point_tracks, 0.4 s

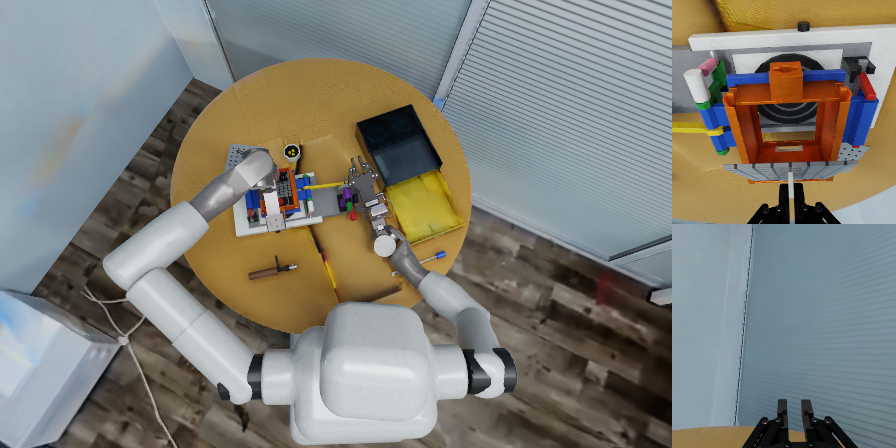R 59 -183 1139, -32 -93 -18, 94 -34 4, 13. L -180 -125 1141, -6 0 100, -98 17 -6, 4. Camera 1227, 0 -31 -95
0: (369.5, 199.6, 1.160)
1: (351.2, 162.3, 1.138)
2: (361.9, 158.5, 1.140)
10: (269.3, 175.7, 1.021)
11: (269.6, 181.4, 1.140)
12: (277.8, 180.1, 1.142)

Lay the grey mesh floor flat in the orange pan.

0: (369.5, 199.6, 1.160)
1: (351.2, 162.3, 1.139)
2: (361.9, 158.5, 1.140)
10: (270.9, 179.4, 1.045)
11: (271.6, 184.7, 1.165)
12: (278.4, 183.6, 1.166)
